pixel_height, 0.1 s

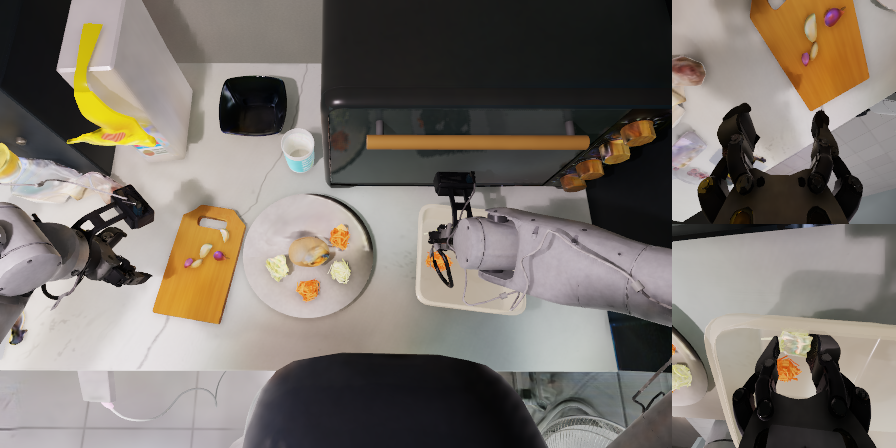R 223 857 235, -5 94 32, 100 5 1, 38. L -370 767 164, 15 98 15, 70 0 -71, 77. Camera 877, 0 96 29, 100 0 0

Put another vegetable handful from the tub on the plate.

R447236033500500500495 L130261110500500500501
